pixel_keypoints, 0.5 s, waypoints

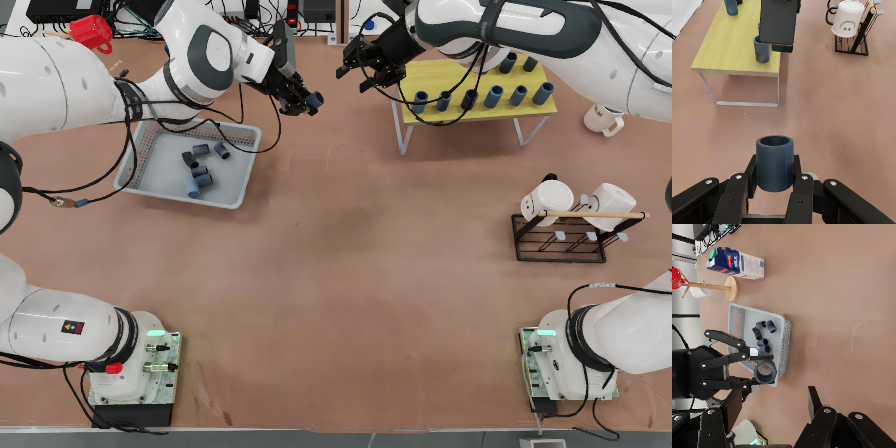R 33 -310 867, -67 27 70, 75 22 63, 65. L -58 -277 928, 66 25 71, 10 90 -41, 33. Camera 1046, -1 -36 -93

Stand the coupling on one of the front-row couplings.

R531257544479287538504311534 L439275500482317501482308485
